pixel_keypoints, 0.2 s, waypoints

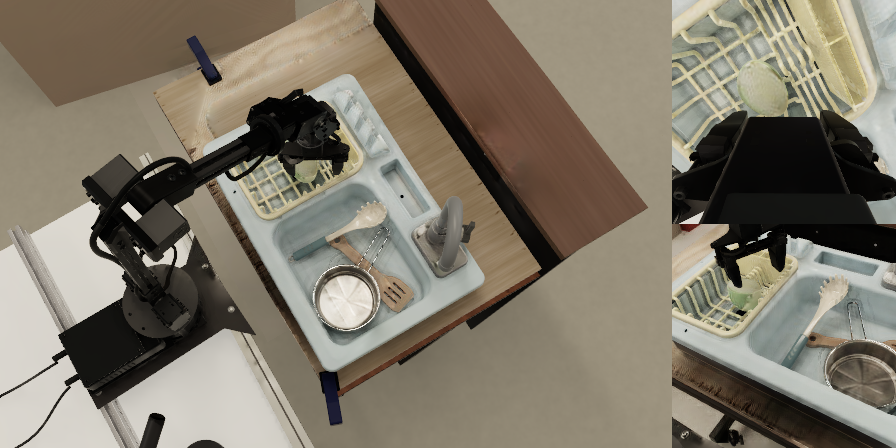R -33 -87 987, 0 32 95, 100 -1 0, 56. Camera 1031, 0 -30 -96

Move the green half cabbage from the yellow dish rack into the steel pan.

R467355505446410505497407505
